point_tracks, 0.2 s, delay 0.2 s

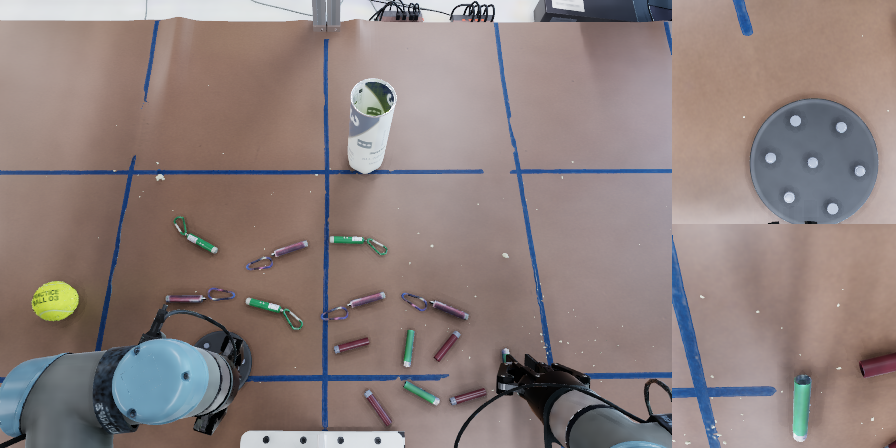R 300 227 709, 1 -8 100, -100 -1 0, 28. L -168 257 697, 0 35 94, 27 -90 34, 22. Camera 795, 1 -35 -94
0: (556.8, 398.3, 0.590)
1: (534.6, 363.1, 0.709)
2: (505.2, 362.8, 0.710)
10: (211.3, 383.3, 0.584)
11: (235.7, 370.6, 0.704)
12: (226.6, 397.6, 0.690)

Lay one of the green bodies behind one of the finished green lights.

0: (554.9, 399.3, 0.594)
1: (533.1, 364.3, 0.713)
2: (503.6, 364.0, 0.713)
10: (212.8, 383.4, 0.588)
11: (236.8, 370.6, 0.708)
12: (227.7, 397.8, 0.693)
